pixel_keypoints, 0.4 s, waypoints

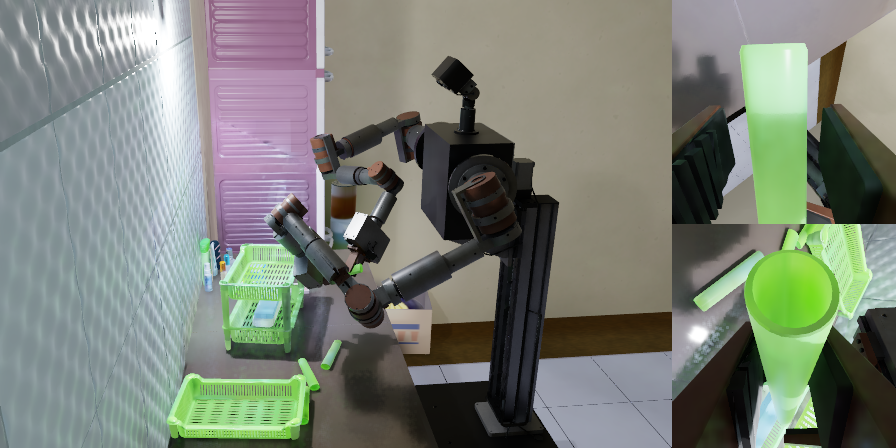R 42 128 1787, -46 84 -28, -50 -50 -71, 18. L -24 144 1805, 47 50 73, 3 -83 55, 35. Camera 958, 0 -94 -34

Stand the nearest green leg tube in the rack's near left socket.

R534514500516570496514565504 L467542492490559493488589490
